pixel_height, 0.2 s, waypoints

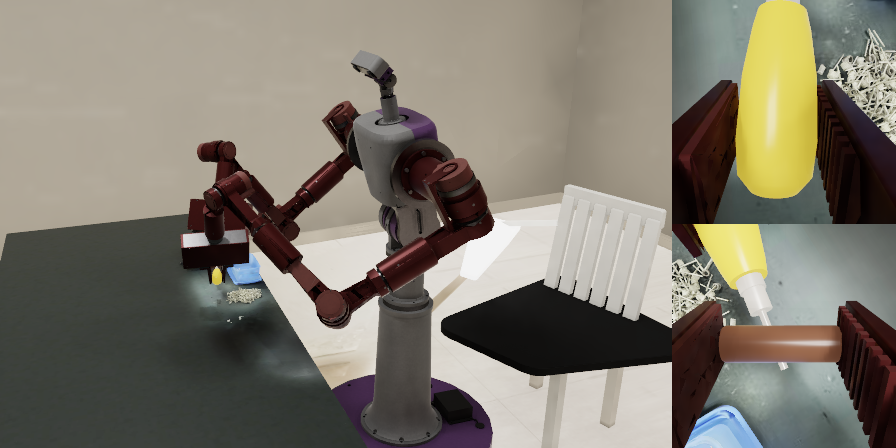R -319 732 1722, -9 90 -42, -98 0 22, 39. L -306 751 1658, -10 87 49, 98 -1 21, 25. Base. Camera 820, 0 34 94, 100 0 0

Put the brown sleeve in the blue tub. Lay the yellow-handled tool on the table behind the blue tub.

R222253096502535498487 L217277069501500500488 B500500500
